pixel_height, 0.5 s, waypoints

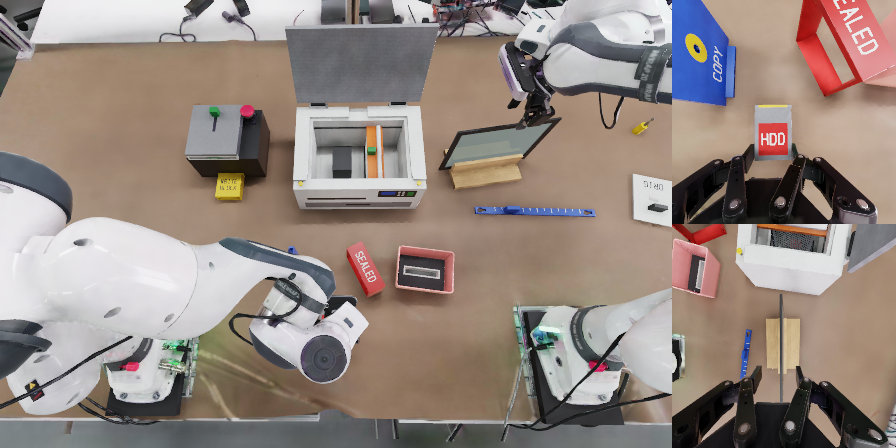R 415 694 505, 1 100 -3, -14 3 99, 55. L -36 898 16, -2 99 13, 100 2 -1, 56. Camera 938, -2 95 32, 100 2 0

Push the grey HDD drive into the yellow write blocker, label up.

R518115244500500500501 L306272144508498511460
